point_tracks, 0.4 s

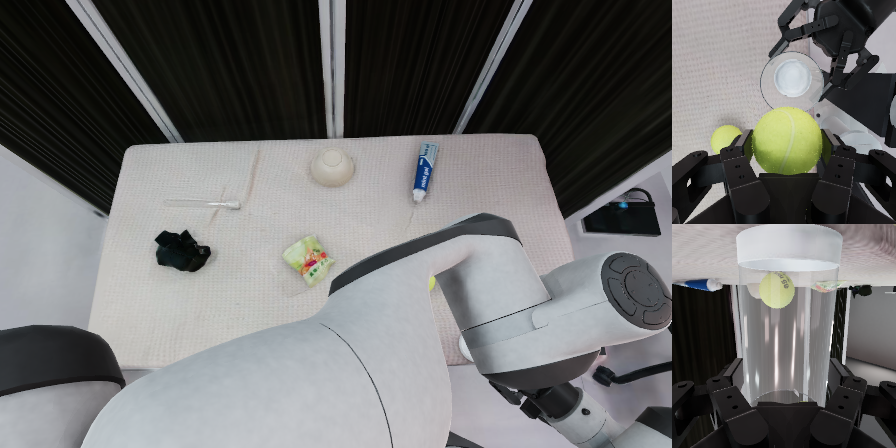R 320 236 721, -70 -66 26, -71 65 -27, 71. L 269 177 619, 2 37 93, -6 93 -37, 58. Camera 858, 1 -38 -92
0: (547.6, 389.3, 0.689)
1: (509.5, 325.7, 0.733)
2: (482.4, 359.4, 0.708)
10: (525.8, 318.6, 0.508)
11: (495.0, 351.3, 0.605)
12: (490.5, 304.2, 0.634)

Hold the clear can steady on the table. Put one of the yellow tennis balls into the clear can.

0: (547.6, 389.4, 0.689)
1: (503.8, 332.9, 0.728)
2: (488.4, 352.0, 0.714)
10: (542.6, 323.9, 0.506)
11: (506.1, 344.7, 0.609)
12: (503.8, 321.6, 0.624)
